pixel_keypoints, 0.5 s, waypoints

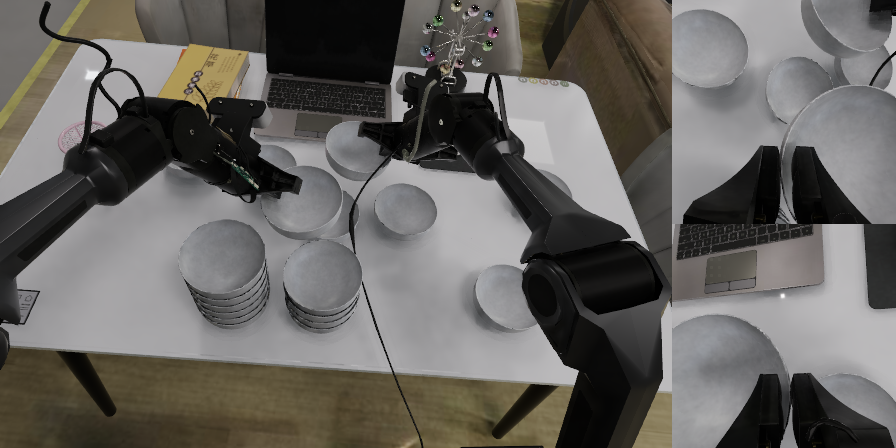R 94 -124 749, -28 3 96, 94 20 26, 5. L -99 -51 633, 31 19 93, 91 21 -35, 7. Camera 691, 7 -55 -83

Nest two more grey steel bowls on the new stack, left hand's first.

R587368506550390506561395504 L419453512468514492460502494
